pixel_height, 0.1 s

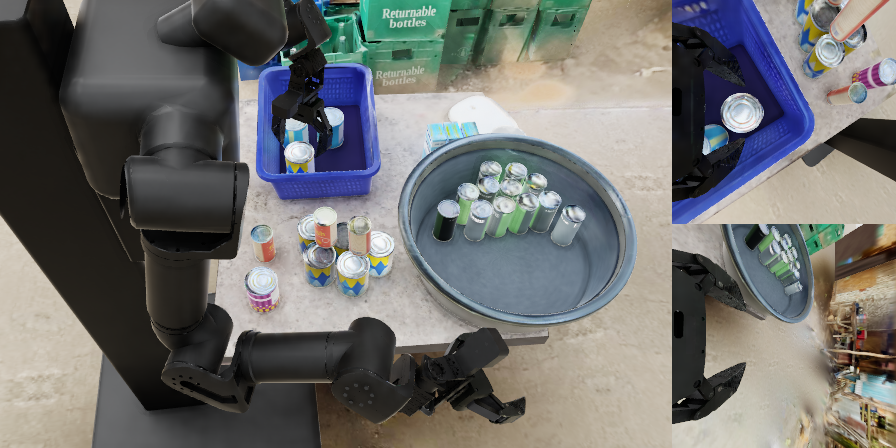R 309 1016 409, 76 57 32, 38 1 -92, 95. L -95 1148 1035, -13 96 -24, -89 0 46, 95. Camera 1222, 0 81 58, 100 0 0

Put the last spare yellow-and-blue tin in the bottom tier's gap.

L299159063500500500500
